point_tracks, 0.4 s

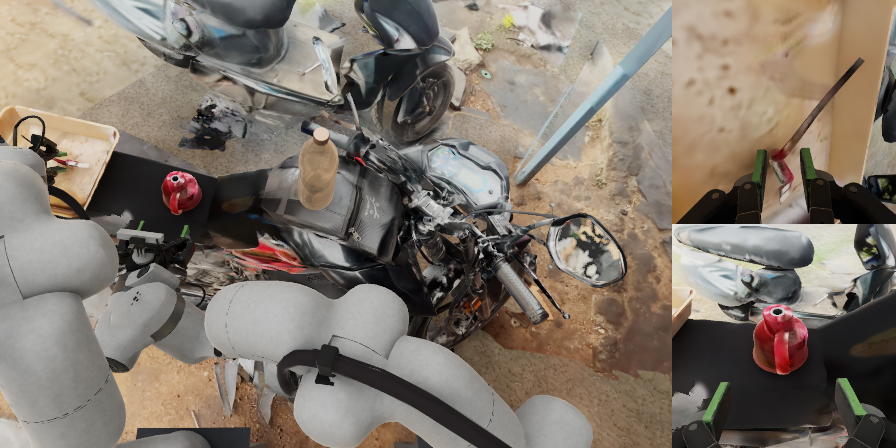R -381 4 1058, 2 -70 72, 99 10 6, 91. L -678 -153 1160, 5 -22 97, 20 -95 -22, 34. Camera 1928, 2 -40 -92
0: (149.3, 266.6, 0.972)
1: (140.5, 223.3, 1.054)
2: (190.8, 228.1, 1.061)
10: (25.7, 166.4, 1.043)
11: (60.2, 150.7, 1.154)
12: (58.7, 172.2, 1.165)

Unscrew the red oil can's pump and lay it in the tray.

0: (149.1, 266.7, 0.972)
1: (140.5, 223.4, 1.054)
2: (190.7, 228.2, 1.061)
10: (23.1, 166.8, 1.033)
11: (57.9, 150.9, 1.144)
12: (56.6, 172.6, 1.156)
